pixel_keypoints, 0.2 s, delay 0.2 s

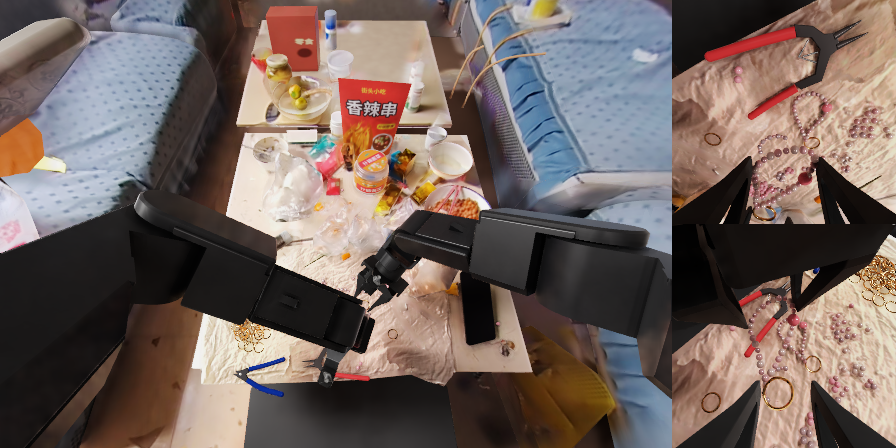R 64 174 674, -50 78 37, -73 -61 31, 38. L 22 232 645, 5 43 90, -93 -31 20, 49. Base. Camera 771, -1 -50 -87

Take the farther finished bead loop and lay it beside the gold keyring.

R558562501535629504521611496 L508649500497652498522667502 B500500500
